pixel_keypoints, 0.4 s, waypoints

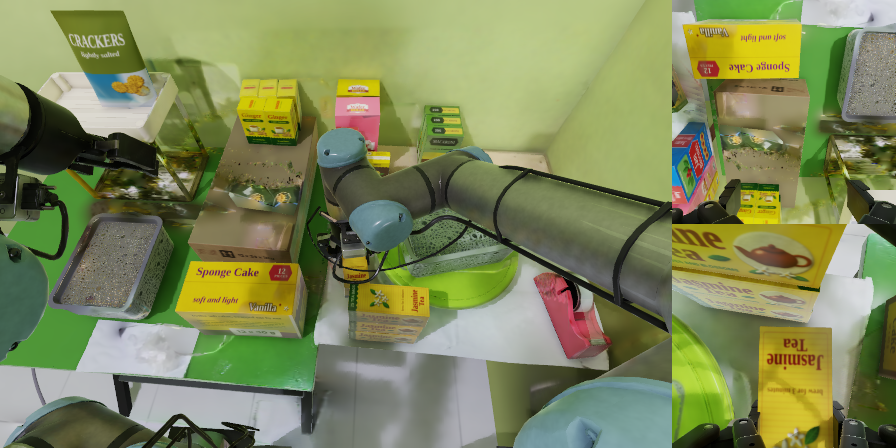R 39 80 759, 10 63 77, -99 11 4, 52. L -292 -77 478, 6 9 99, -100 -2 6, 87. Camera 771, -4 -53 -85

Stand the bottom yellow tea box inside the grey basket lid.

R513487454533537463503546457 L213373500251416500329418500
